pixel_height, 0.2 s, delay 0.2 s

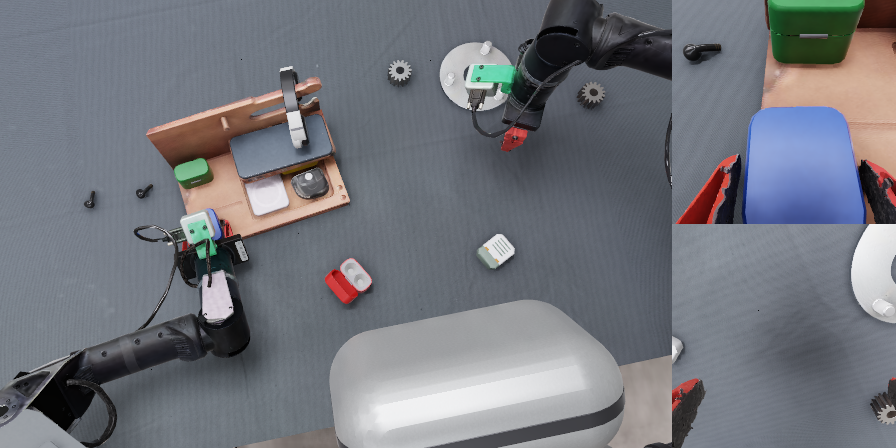R 274 871 391, 0 100 0, 27 1 96, 98. L -216 996 239, -26 60 75, 95 1 32, 61. Camera 1024, 0 97 25, 100 0 0

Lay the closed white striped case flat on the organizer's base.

R513117153500500500501 L204234053500500501538
